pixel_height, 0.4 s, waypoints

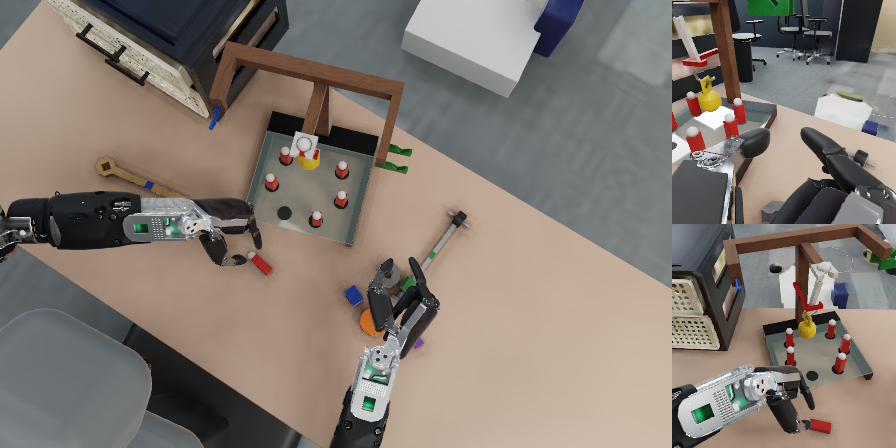R 115 953 160, -1 18 98, 100 0 1, 25, tips 23 26 160, 9 59 150, -2 34 79, -16 33 80, -26 24 71. L -133 1054 190, 37 87 -34, 68 0 74, 25, tips -23 25 160, -10 59 148, 2 34 81, 17 32 80, 27 23 72. Camera 1097, 1 97 23, 100 -1 0

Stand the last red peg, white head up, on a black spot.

R400261144500500500506t500500500 L258263007500500501506i500499500
